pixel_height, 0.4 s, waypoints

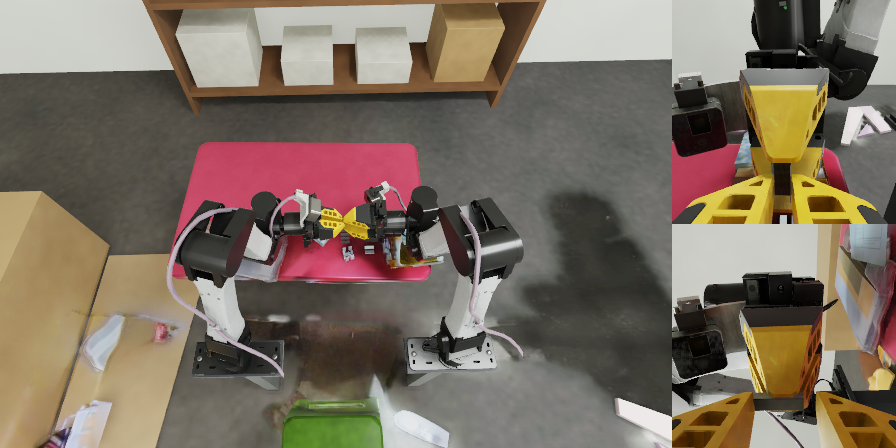R 23 764 438, -100 1 -1, 1 100 -2, 31. L 1 763 437, 100 0 2, 2 -1 -100, 7. Camera 910, -1 87 49, 100 1 0

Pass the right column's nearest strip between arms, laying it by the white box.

R355223144502500495500 L332224144497496503493
